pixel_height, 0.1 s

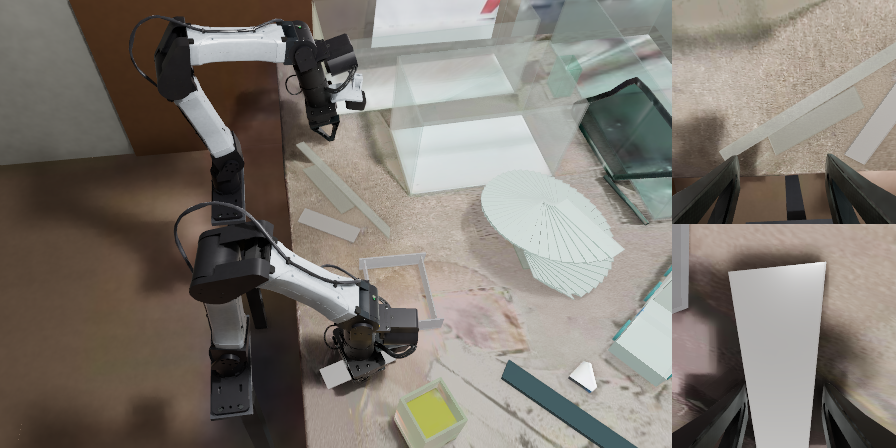R 42 1069 418, 0 100 0, 41 0 -91, 53. L -16 922 935, 24 97 2, 11 -1 -99, 60. Camera 1082, 0 81 58, 100 0 0

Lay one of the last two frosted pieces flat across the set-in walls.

R357363018500500500483 L329126160500500500499
